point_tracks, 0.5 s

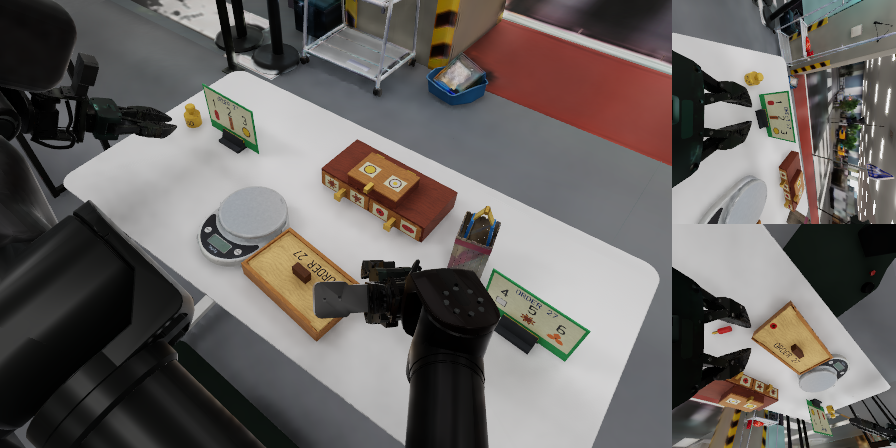R 54 118 865, -21 10 97, -4 -100 9, 42. L -377 -227 1107, 75 -5 66, 54 64 -55, 29. Camera 805, 0 -65 -76
0: (387.9, 293.4, 0.748)
1: (367.4, 308.2, 0.862)
2: (365.6, 273.0, 0.867)
10: (114.4, 119.4, 1.028)
11: (173.6, 129.9, 1.094)
12: (166.0, 118.3, 1.121)

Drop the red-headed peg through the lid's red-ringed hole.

0: (384.4, 256.0, 0.781)
1: (402.7, 300.7, 0.863)
2: (388.6, 272.5, 0.897)
10: (114.4, 119.4, 1.028)
11: (173.7, 130.0, 1.094)
12: (166.0, 118.3, 1.121)
